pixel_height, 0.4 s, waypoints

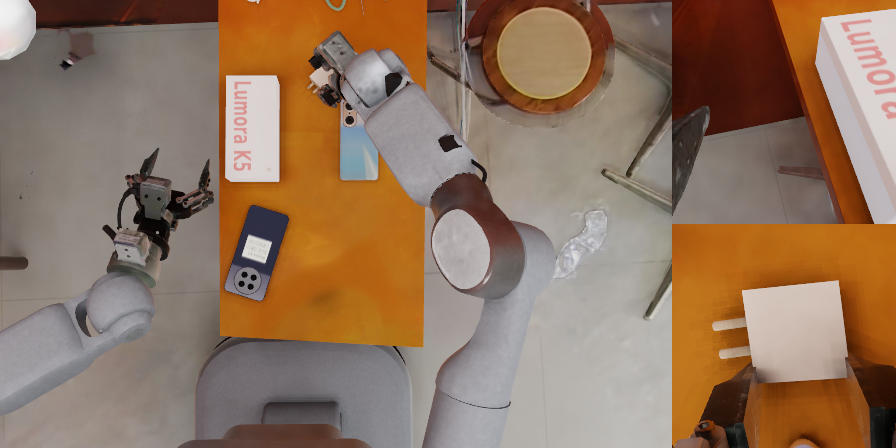R -10 1240 339, -23 94 25, 73 0 69, 40. L -263 1118 181, 18 49 85, 98 0 -21, 88. Camera 1254, 0 100 6, 100 0 0

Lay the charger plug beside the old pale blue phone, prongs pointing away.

R331083021500500500460 L183156137500500500499
